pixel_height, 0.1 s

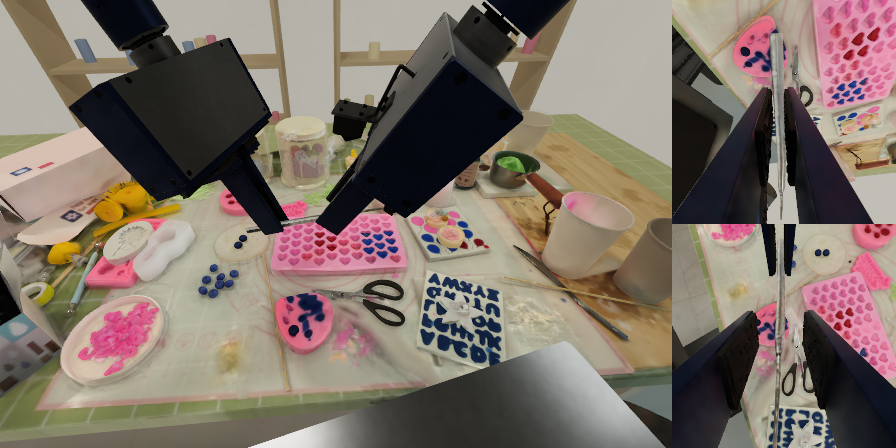R 1 188 232, -50 85 13, 24 -1 97, 29. L -76 219 251, 40 91 -11, 25 0 97, 7. Base. Head -16 42. Camera 385, -1 67 74, 100 1 0

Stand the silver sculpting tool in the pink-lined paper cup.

R338209196500501500471 L272219167500499500493 B500500500
